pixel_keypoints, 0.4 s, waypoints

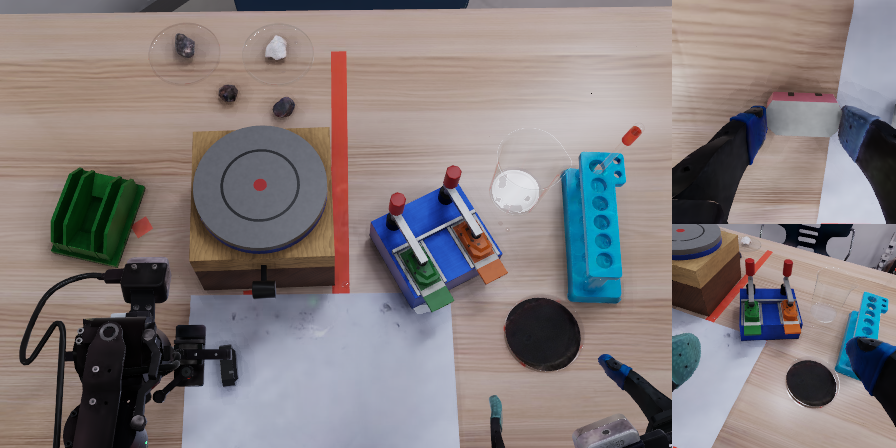R 187 137 707, -28 -76 59, 94 -34 1, 94. L -189 147 896, 0 20 98, 100 -1 1, 44. Camera 901, 0 -36 -93

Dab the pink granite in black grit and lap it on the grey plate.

R763882494650745501716714524 L293708438349689445331688449
